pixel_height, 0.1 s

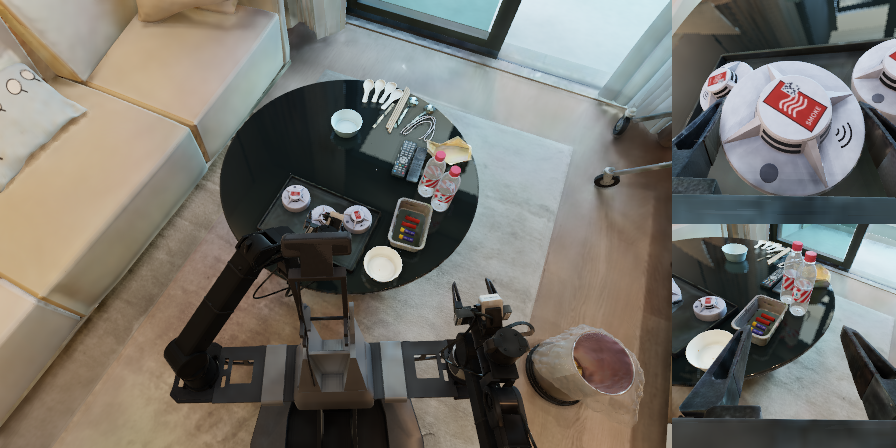R 311 836 281, -6 17 98, 99 -11 8, 70. L -37 1039 563, 4 38 92, 90 38 -20, 96. Camera 1129, 0 88 47, 100 0 0

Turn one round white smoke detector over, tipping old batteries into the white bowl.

R472285293500500500499 L332215126512533523459
